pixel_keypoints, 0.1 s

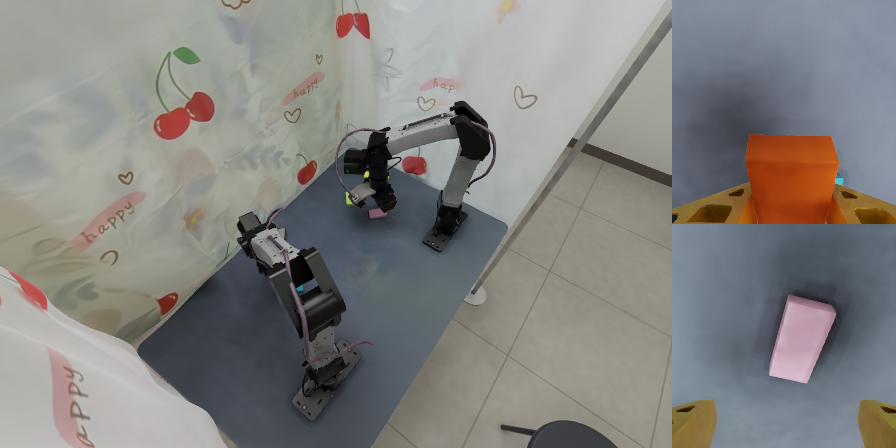R 145 -74 1121, 12 58 81, -44 -70 56, 65. L -152 126 972, 14 35 93, 98 -16 -8, 29. Camera 919, 0 -61 -79

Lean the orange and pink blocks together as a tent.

R541432503550481505535453507 L435549500455563500441566500
